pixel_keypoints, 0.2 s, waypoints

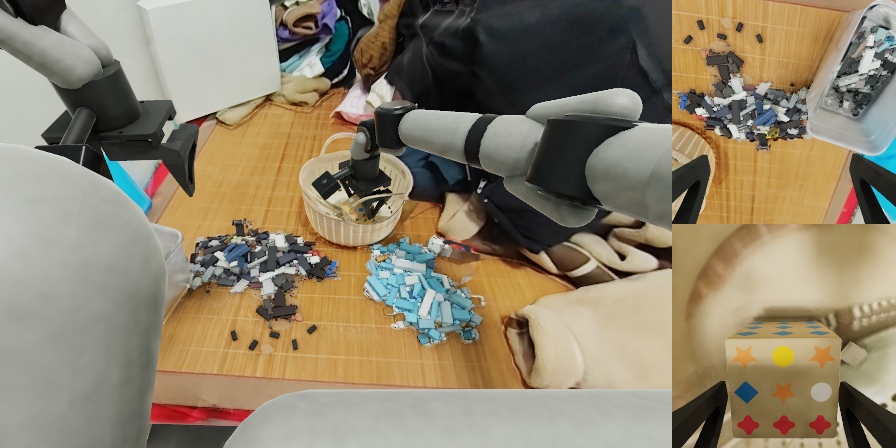R 57 -42 727, 0 70 71, -50 -61 61, 70. L -218 -43 387, 0 68 73, -100 4 -3, 89. Base. Camera 549, -1 -70 -72

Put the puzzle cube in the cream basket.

R529402498538491494515453501 L260294500268447500362443499 B500500500
